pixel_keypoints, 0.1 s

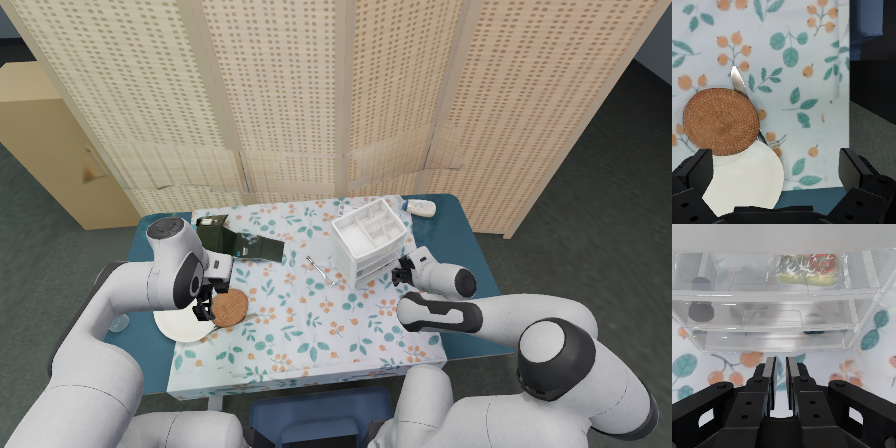R 207 162 1138, -34 5 94, 85 -42 33, 9. L -330 210 915, 1 62 78, 3 78 -62, 85. Camera 1140, -1 -62 -78

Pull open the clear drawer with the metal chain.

R578574506557571507560567504
